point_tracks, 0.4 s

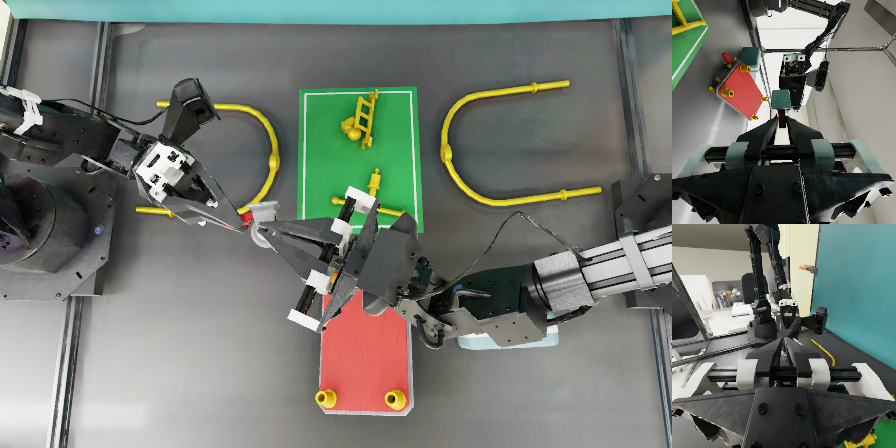R -72 7 487, -91 -40 9, 41 -88 21, 0. L -115 -5 522, 86 49 -16, -4 -25 -97, 11. Camera 680, -4 -23 -97
0: (371.0, 276.7, 0.476)
1: (265.3, 239.0, 0.485)
2: (273.5, 222.6, 0.489)
10: (155.0, 171.3, 0.541)
11: (233.4, 216.2, 0.507)
12: (240.2, 223.1, 0.537)

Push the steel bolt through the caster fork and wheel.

0: (373.7, 277.5, 0.467)
1: (265.9, 238.8, 0.475)
2: (274.3, 222.1, 0.479)
10: (155.1, 172.3, 0.542)
11: (234.9, 218.8, 0.514)
12: (239.2, 223.1, 0.533)
